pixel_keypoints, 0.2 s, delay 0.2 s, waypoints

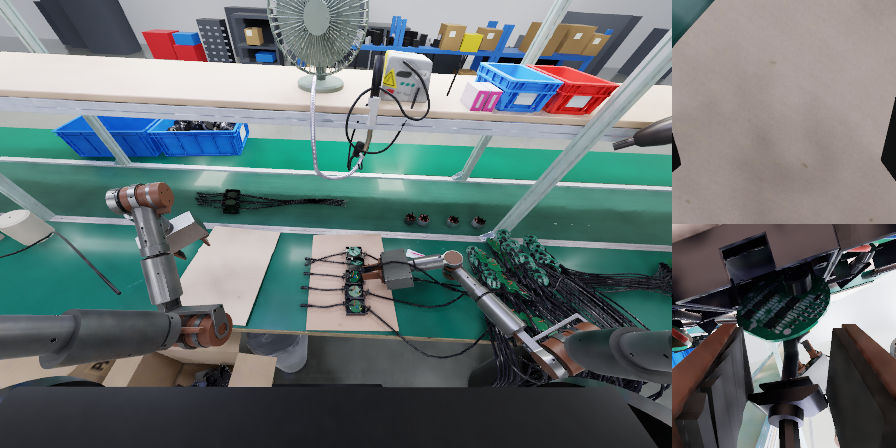R 106 171 752, -95 20 22, -9 51 -86, 26. L -469 81 711, -4 46 89, 80 -52 30, 72. Base. Head 0 49. Camera 720, 4 -67 -74

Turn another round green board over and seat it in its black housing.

R565563496531569501531579514 L337514501373525501346548501 B500500500 E500499
